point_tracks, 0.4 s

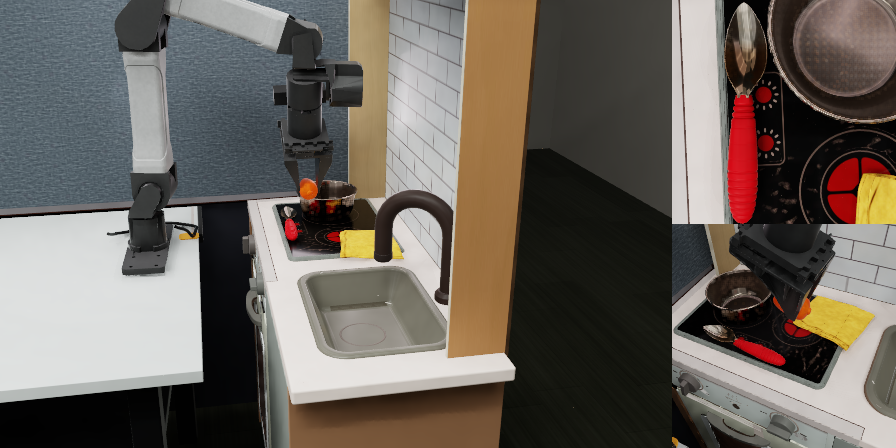R -48 -60 1262, -2 76 65, 99 -7 12, 27. Camera 496, 0 -93 -36
0: (307.5, 129.5, 1.184)
1: (294.0, 189.6, 1.259)
2: (321.3, 187.8, 1.264)

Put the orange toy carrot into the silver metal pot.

0: (317.6, 126.6, 1.229)
1: (309.1, 181.3, 1.312)
2: (320.4, 181.1, 1.314)
